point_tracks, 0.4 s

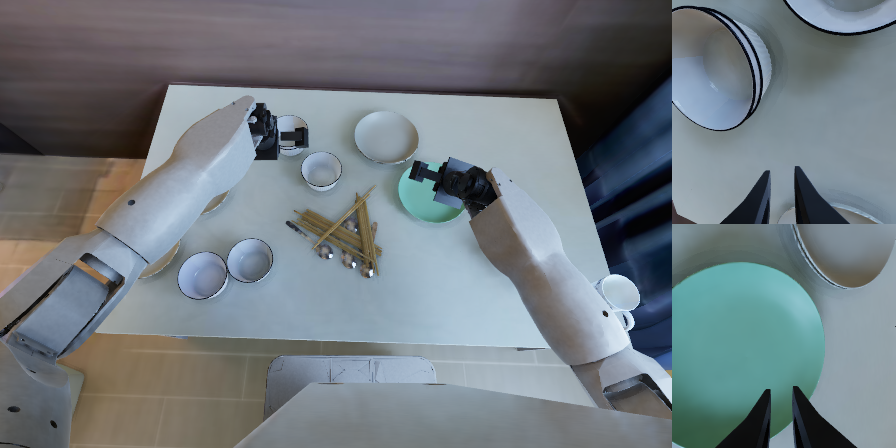R 261 -107 833, -8 -18 98, 31 -94 -15, 13. L -171 -195 852, -4 4 100, 2 100 -4, 15. Base. Head 0 67. Camera 841, 1 -39 -92
0: (461.3, 184.5, 0.715)
1: (437.5, 187.6, 0.835)
2: (442.2, 175.0, 0.831)
10: (260.3, 133.6, 0.732)
11: (269.3, 154.9, 0.851)
12: (269.1, 141.5, 0.853)
base: (0.000, 0.000, 0.000)
head: (0.000, 1.162)

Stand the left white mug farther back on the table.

0: (522.0, 200.4, 0.671)
1: (483.0, 205.1, 0.789)
2: (490.6, 192.9, 0.789)
10: (241.7, 164.8, 0.721)
11: (249.5, 177.4, 0.841)
12: (246.6, 163.1, 0.838)
base: (0.000, 0.000, -0.001)
head: (0.000, 1.164)
